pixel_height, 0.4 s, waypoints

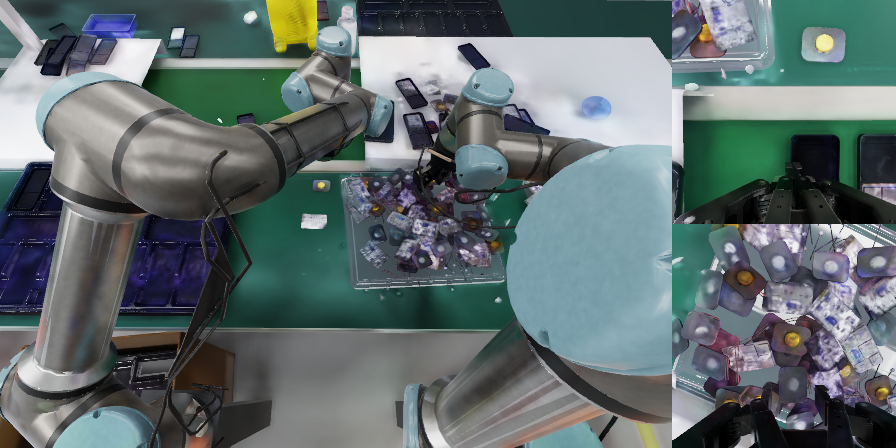R 241 676 468, -6 100 7, -90 -2 -45, 49. L 0 729 648, 0 100 0, -100 0 0, 1. Camera 741, 1 89 46, 100 -1 0

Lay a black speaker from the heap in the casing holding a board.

R429183066500500500499 L334143011499499500516
